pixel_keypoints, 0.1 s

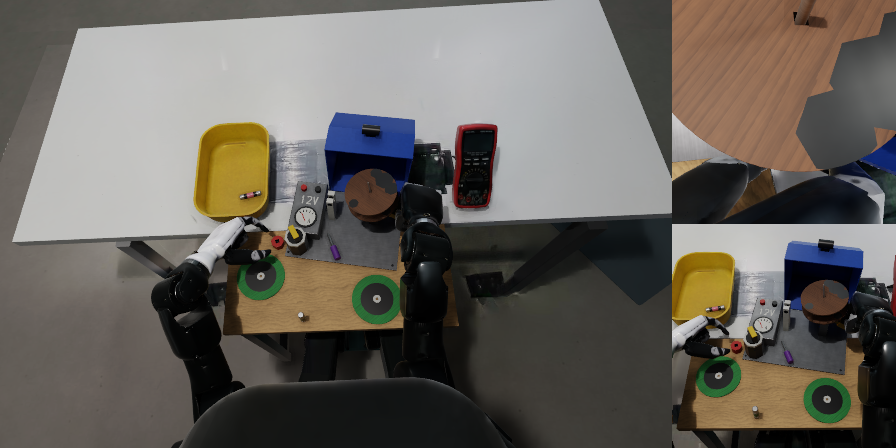R 131 -30 878, -25 15 96, 21 -96 20, 0, tips -6 97 165, -5 126 173, -16 96 119, -34 97 119, -51 98 109. L -145 36 869, 74 16 66, -16 -90 39, 40, tips -14 89 171, -15 151 177, 1 103 121, 22 107 121, 38 109 117. Camera 853, -5 -40 -91

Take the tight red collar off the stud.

R587463506560489504562476505i500500500 L369511503425507489425551484t500501500i500499500
